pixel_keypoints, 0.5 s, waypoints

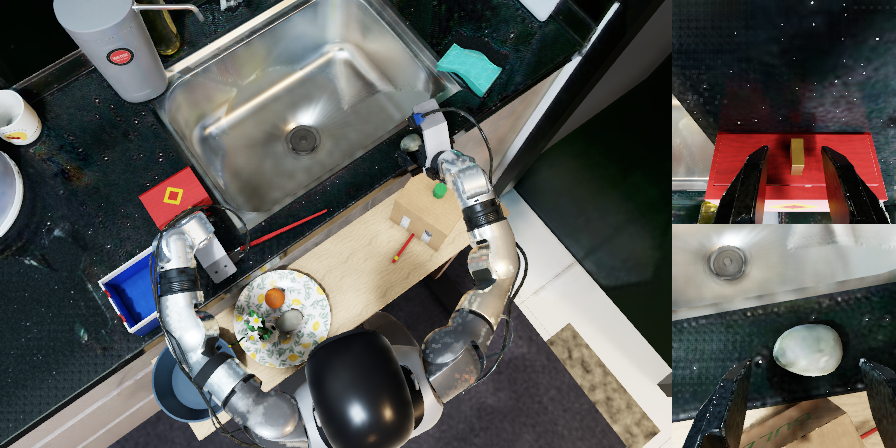R 159 -156 1141, -33 -39 86, 89 -42 15, 67. L -280 -4 1094, -28 -10 96, -82 55 -18, 32. Camera 1070, 0 -30 -95

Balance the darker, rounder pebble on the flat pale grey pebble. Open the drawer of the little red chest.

R605406510558390508594363507 L357502495344501496364481494
